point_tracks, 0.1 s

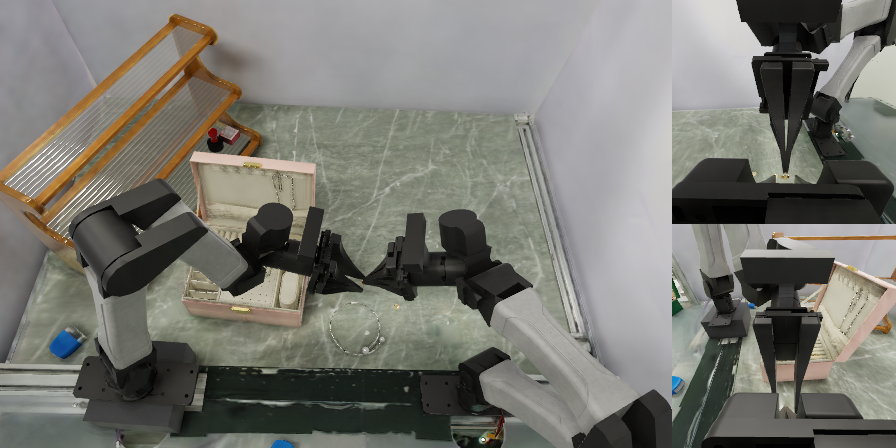R 61 104 844, -93 5 37, 16 -83 53, 0. L 39 108 858, 97 24 8, -16 83 -53, 23. Camera 922, 4 -52 -85
0: (436.7, 281.3, 0.799)
1: (369.2, 286.6, 0.838)
2: (370.6, 276.7, 0.849)
10: (293.9, 267.7, 0.848)
11: (355.8, 293.6, 0.846)
12: (359.0, 272.6, 0.869)

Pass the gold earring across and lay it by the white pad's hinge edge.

10: (293.9, 267.7, 0.848)
11: (355.9, 293.3, 0.847)
12: (359.0, 272.6, 0.869)
